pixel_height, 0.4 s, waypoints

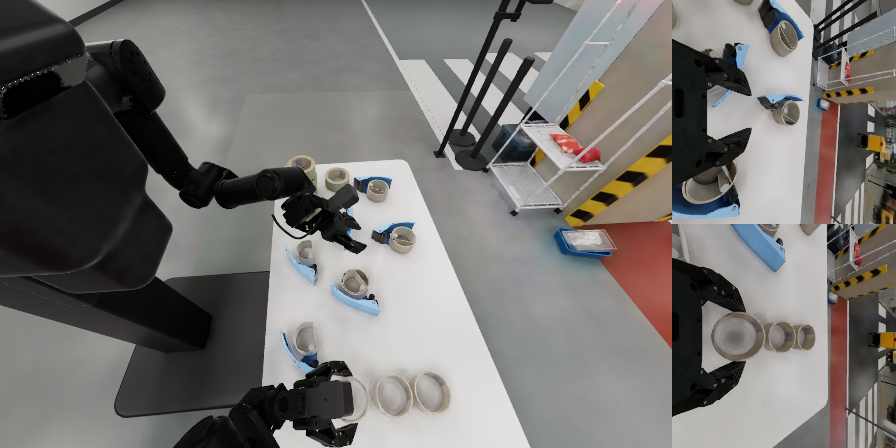R 47 676 7, 65 76 5, 8 0 -100, 82. L 87 640 420, 69 71 15, 21 0 -98, 64. Camera 717, 0 80 60, 100 0 0

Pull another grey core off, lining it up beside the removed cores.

R355399041500500500459 L372232075499489500499
